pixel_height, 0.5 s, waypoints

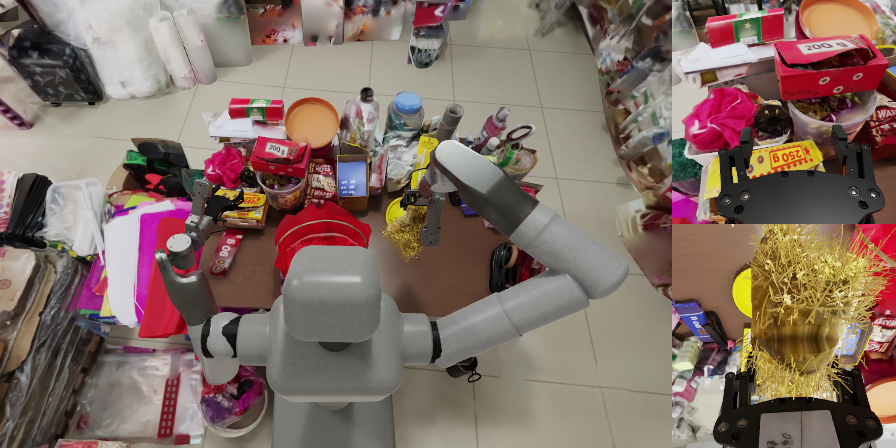R 226 872 525, 0 97 23, -100 0 2, 58. L -314 971 634, 28 27 92, 96 1 -29, 70. Camera 1239, 1 88 47, 100 -1 0

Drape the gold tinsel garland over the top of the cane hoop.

R398210366499500500459
